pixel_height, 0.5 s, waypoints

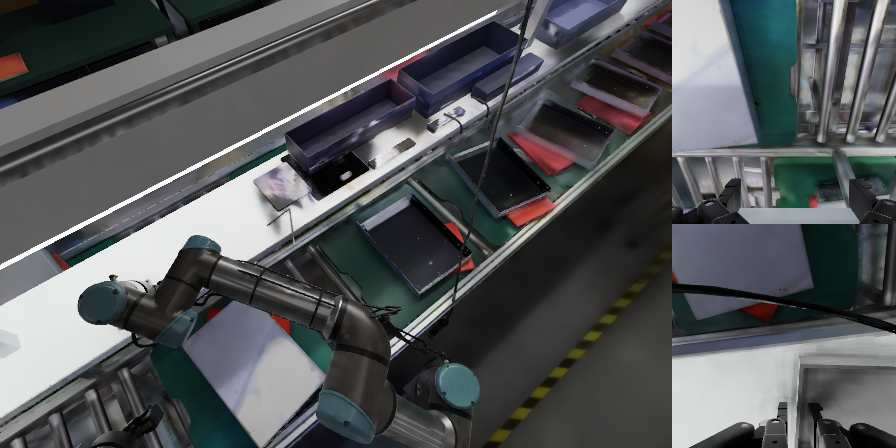R -481 893 327, -21 90 38, -87 0 -49, 20. L -422 839 28, -30 87 39, -80 0 -60, 88. Camera 1269, 0 86 52, 100 0 0

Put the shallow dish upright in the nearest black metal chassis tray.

R152294376500500500481
